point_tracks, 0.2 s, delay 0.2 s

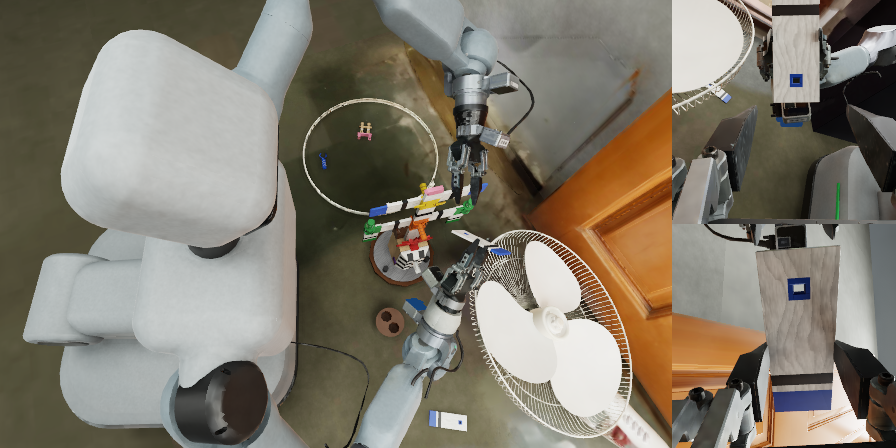R 291 39 765, 32 -87 -38, -77 0 -64, 41. L 270 -50 791, -4 100 3, -78 -1 -63, 58. Camera 1290, 0 -38 -93
0: (455.5, 291.7, 0.810)
1: (489.3, 243.1, 0.784)
2: (473.1, 244.0, 0.745)
10: (469.0, 141.7, 0.787)
11: (455.4, 199.0, 0.766)
12: (476.5, 200.9, 0.815)

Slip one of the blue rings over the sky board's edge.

0: (455.6, 291.7, 0.810)
1: (484.1, 243.3, 0.771)
2: (478.8, 243.6, 0.758)
10: (466.5, 136.2, 0.793)
11: (457.2, 193.4, 0.780)
12: (470.6, 194.8, 0.812)
